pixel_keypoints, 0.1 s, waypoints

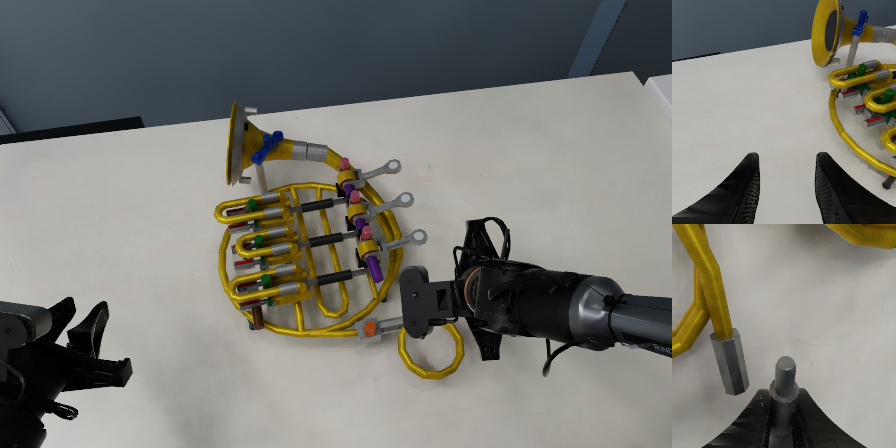R 179 81 720, 11 7 99, -9 -99 8, 11. L -269 94 586, 13 -51 85, 99 12 -8, 31. Camera 736, 0 -55 -83

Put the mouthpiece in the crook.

R665599534667609521664587522 L179763500269637501228628500
